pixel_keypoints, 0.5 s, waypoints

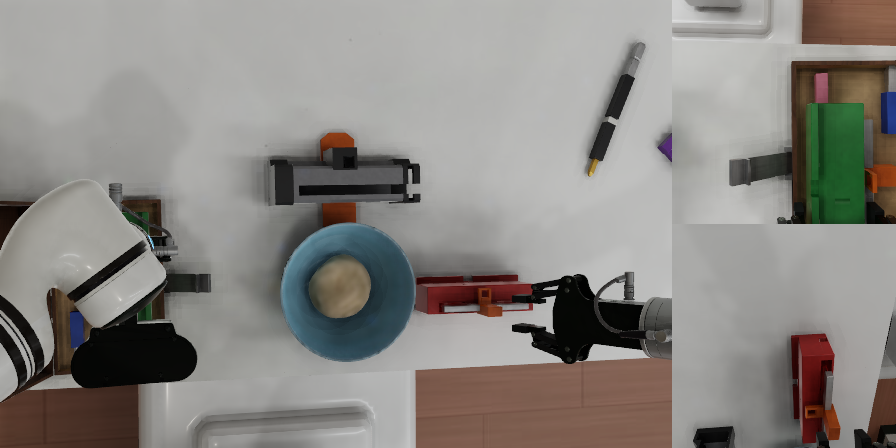R 207 97 807, -68 0 74, 1 100 1, 25. L -220 26 787, -22 0 98, -97 3 -22, 56. Camera 854, 22 1 -98

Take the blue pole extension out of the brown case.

R798651500690600500691668500 L269580432242569442316565442
